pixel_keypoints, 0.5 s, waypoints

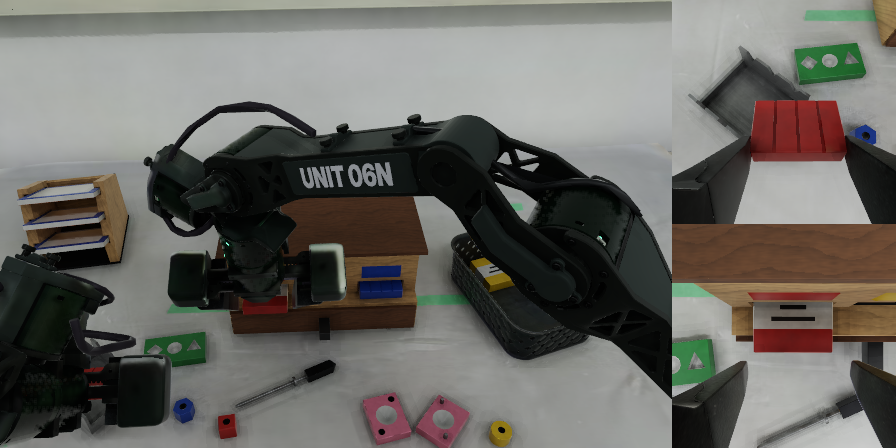R -84 94 646, -1 52 85, 100 -5 4, 65. L -243 167 547, -3 22 97, 100 -3 3, 55. Camera 561, 0 -78 -62

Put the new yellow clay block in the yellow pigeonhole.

R556486424508581431580572435 L371730622422681601365684602
